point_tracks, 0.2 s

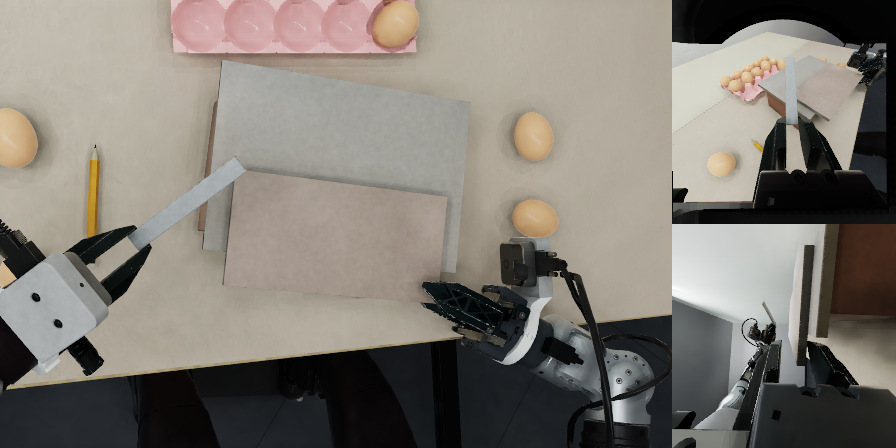R 82 58 671, -85 -44 -28, -31 1 95, 28. L -151 16 543, 59 -56 59, 59 79 17, 14. Camera 699, 30 0 -95
0: (529.8, 341.2, 0.704)
1: (438.5, 290.5, 0.648)
2: (415.6, 286.5, 0.694)
10: (-10.0, 353.5, 0.473)
11: (145.1, 263.6, 0.546)
12: (116.0, 227.3, 0.540)

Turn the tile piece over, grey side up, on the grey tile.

0: (524.2, 337.7, 0.704)
1: (431.0, 286.6, 0.649)
2: (409.0, 283.1, 0.697)
10: (-10.2, 353.1, 0.473)
11: (139.3, 256.2, 0.545)
12: (122.1, 234.7, 0.542)
